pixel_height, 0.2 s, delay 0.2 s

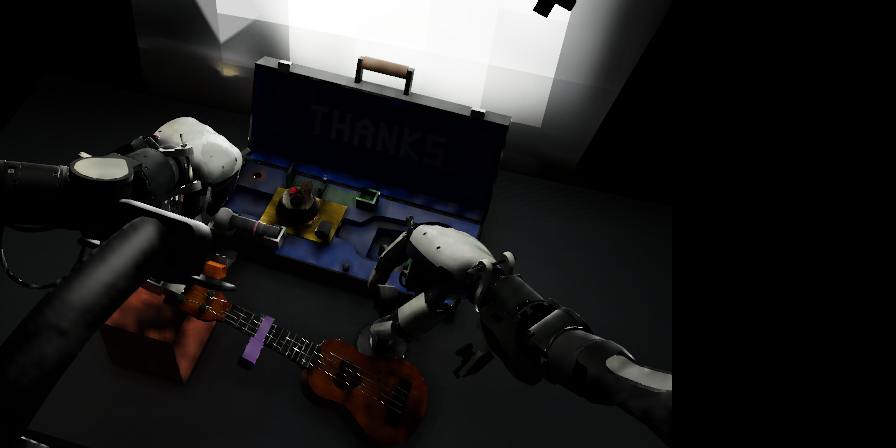R 54 835 563, -96 27 -4, -4 1 100, 45, tips -48 -107 67, -48 -36 73, -30 -74 2, -42 -74 -12, -52 -71 -29. L -162 781 645, 6 100 -3, 38 1 92, 35, tips 10 -99 78, 11 -39 79, 18 -73 14, 36 -72 6, 55 -70 -2. Camera 938, 0 77 64, 100 0 0

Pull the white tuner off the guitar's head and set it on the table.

R390296116501500501506t500500500i500500500 L172245170505500510506t500500500i500500500
